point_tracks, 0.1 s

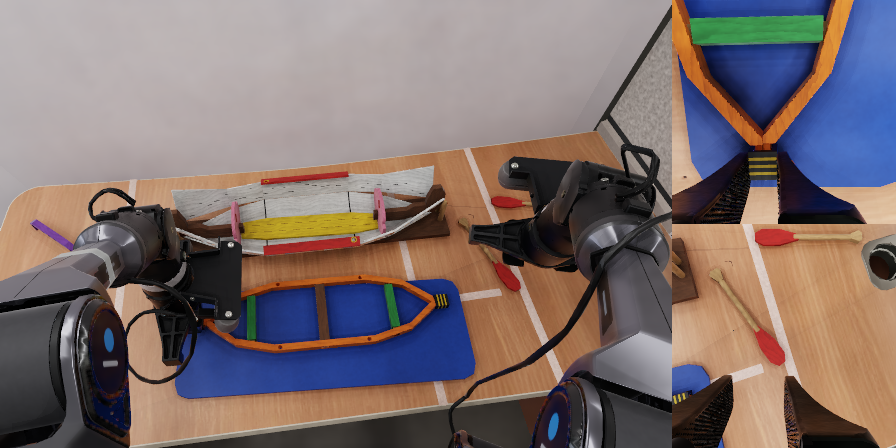R 249 39 609, 11 26 96, 98 12 -15, 33. L -201 136 662, 0 56 83, 10 82 -56, 17. Camera 646, 0 -56 -83
0: (559.3, 231.3, 0.494)
1: (506.6, 251.7, 0.613)
2: (549.0, 256.8, 0.605)
10: (168.2, 281.0, 0.562)
11: (192.8, 332.7, 0.651)
12: (194.6, 308.0, 0.672)

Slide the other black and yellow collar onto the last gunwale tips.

0: (559.5, 231.1, 0.495)
1: (506.3, 251.5, 0.613)
2: (549.7, 256.7, 0.605)
10: (174.0, 283.0, 0.562)
11: (198.5, 328.6, 0.656)
12: (199.5, 314.2, 0.668)
